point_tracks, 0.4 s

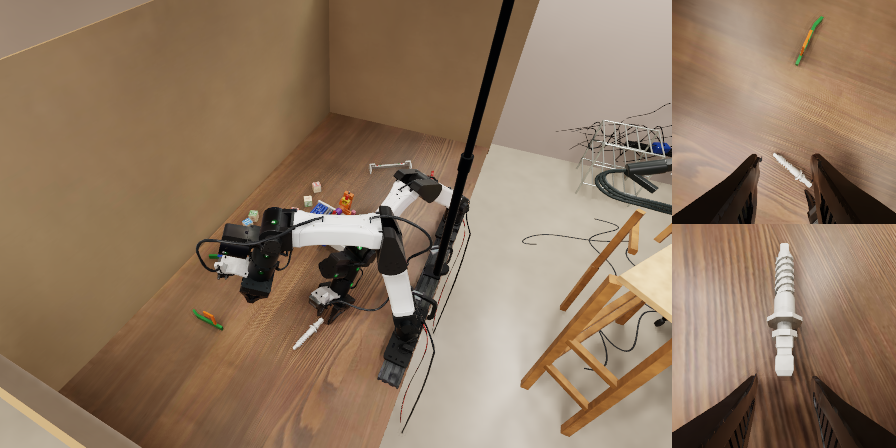R -32 278 1165, -41 88 23, -74 -47 48, 40. L -205 167 957, -34 65 68, 4 -72 70, 36. Camera 1046, 0 -70 -72
0: (342.0, 283.0, 1.137)
1: (332.8, 322.8, 1.151)
2: (318.2, 311.0, 1.179)
10: (262.9, 263.7, 0.875)
11: (254.6, 282.5, 0.976)
12: (250.4, 301.6, 0.937)

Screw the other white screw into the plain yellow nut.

0: (338.1, 284.8, 1.129)
1: (328.2, 325.1, 1.140)
2: (313.4, 313.0, 1.169)
10: (263.0, 263.8, 0.875)
11: (254.8, 282.4, 0.977)
12: (250.4, 301.8, 0.937)
